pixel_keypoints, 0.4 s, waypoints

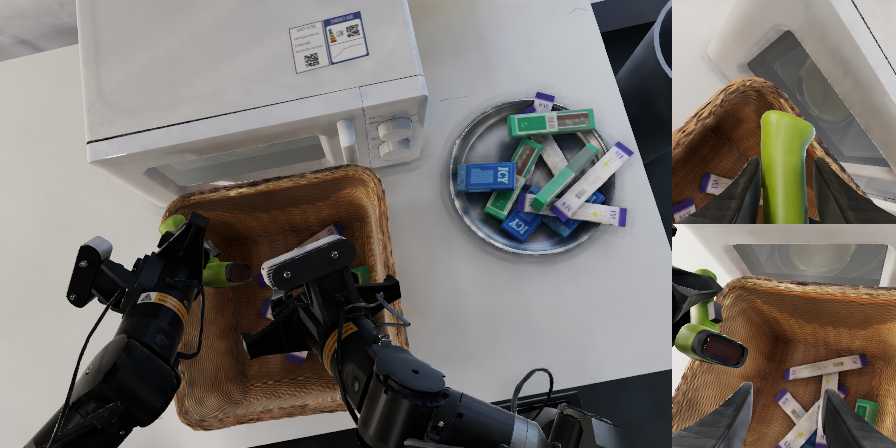R -39 66 612, -40 -32 86, 90 -31 30, 43. L -178 23 663, -1 -50 86, 47 -77 -44, 31. Camera 889, -10 -21 -97

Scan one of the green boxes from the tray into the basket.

R621596511541517516609531523 L324624500354519510347539489
